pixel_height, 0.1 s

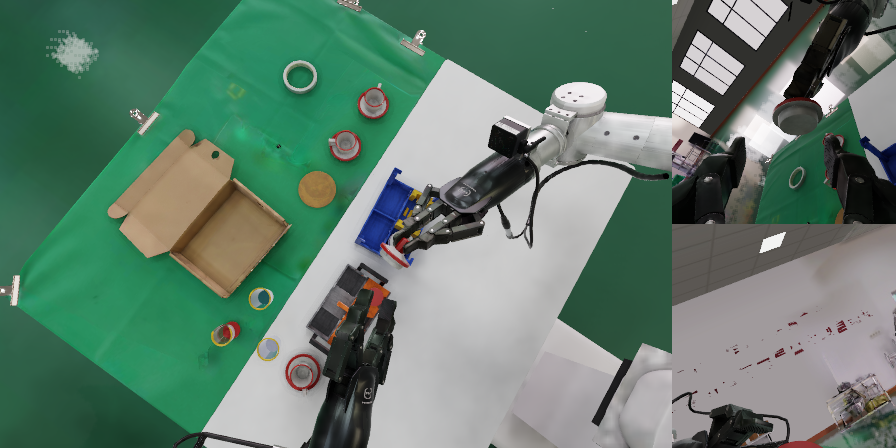R 108 503 51, -81 -16 -56, -56 50 66, 16. L 59 493 -36, 29 9 95, 59 77 -25, 57. Camera 886, 0 99 15, 100 0 0

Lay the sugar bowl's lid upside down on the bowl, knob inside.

R406241392496501502484 L376302392500500500502
